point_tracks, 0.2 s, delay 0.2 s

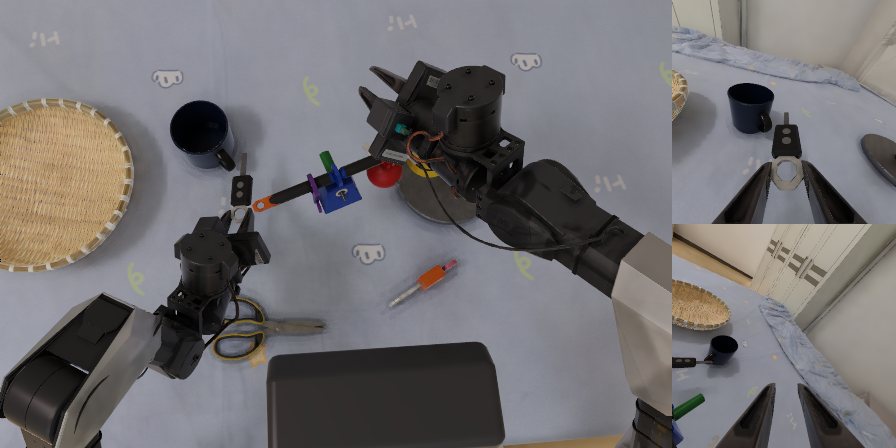R 43 -161 739, -52 -60 61, 44 -80 -41, 23. L -141 -9 929, 13 -65 75, 97 -8 -24, 28. Camera 1002, 0 -23 -97
0: (437.6, 138.2, 0.666)
1: (364.8, 100.4, 0.748)
2: (382.0, 67.5, 0.730)
10: (216.4, 276.4, 0.839)
11: (254.2, 216.4, 0.923)
12: (223.4, 219.1, 0.935)

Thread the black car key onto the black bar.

0: (437.6, 138.1, 0.666)
1: (364.8, 100.6, 0.748)
2: (382.0, 67.4, 0.730)
10: (195.4, 288.3, 0.786)
11: (227.3, 227.1, 0.878)
12: (215.7, 231.8, 0.885)
